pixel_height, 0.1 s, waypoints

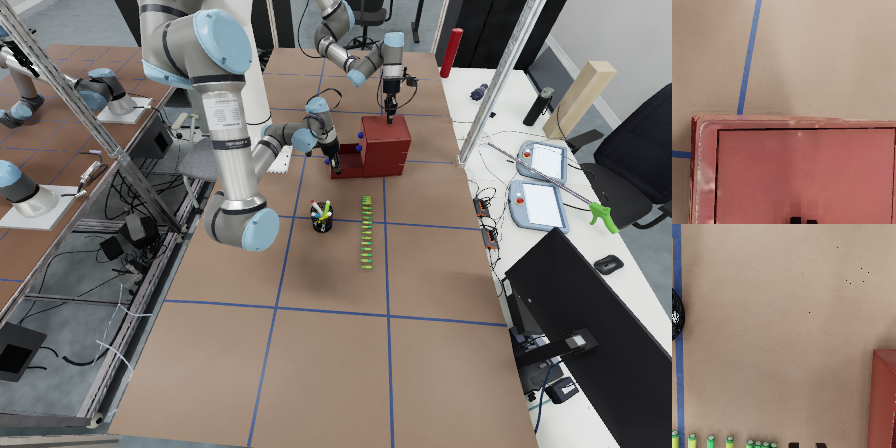R 8 869 893, 25 97 -2, -4 4 100, 16. L 236 777 1108, 4 90 -43, 9 -43 -90, 8. Camera 1009, 0 82 58, 100 0 0

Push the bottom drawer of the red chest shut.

R327160112500500500500 L390121233501500500500
